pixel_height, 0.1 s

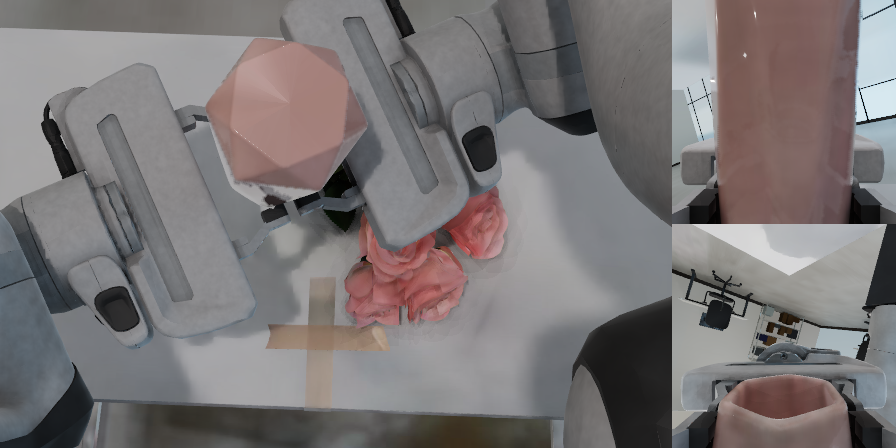R -36 663 311, -90 1 -43, 42 27 -87, 66. L -62 661 297, 91 1 42, 40 28 -87, 67. Camera 911, 0 93 36, 100 0 0

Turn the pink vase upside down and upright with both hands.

R286153256470499487494 L251172256471498485494
